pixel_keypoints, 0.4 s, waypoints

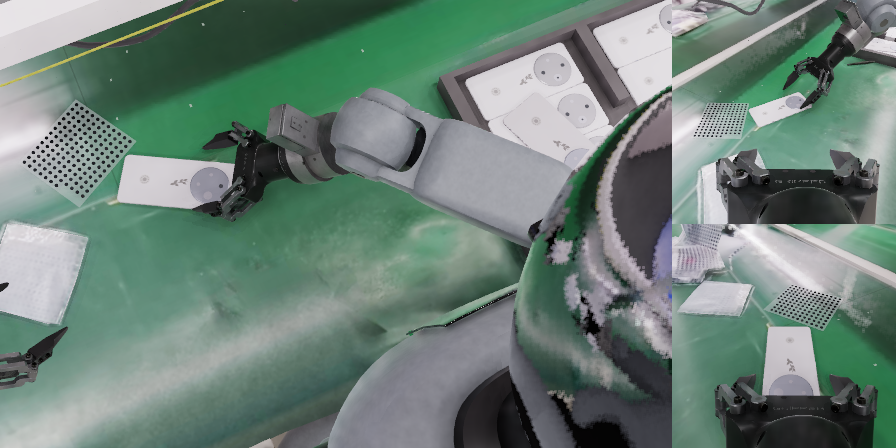R -186 -62 1061, -78 12 61, 10 -95 31, 88. L -339 93 875, 45 -42 79, 82 54 -18, 88. Camera 1012, 0 -31 -95

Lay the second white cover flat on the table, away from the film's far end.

R433424521366497520376393518 L125713500239666500165583500
